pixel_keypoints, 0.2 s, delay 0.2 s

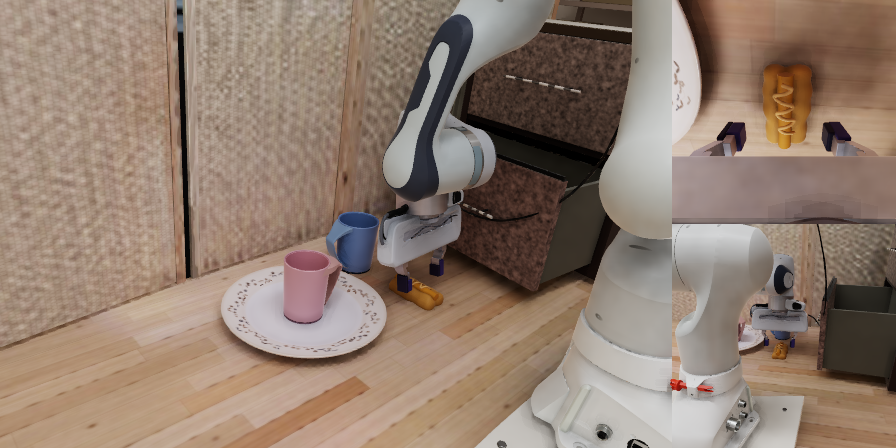R 153 94 954, 5 96 27, 70 -23 67, 79. Camera 505, 9 -91 -41

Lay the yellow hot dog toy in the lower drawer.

R579499517563606516597580518
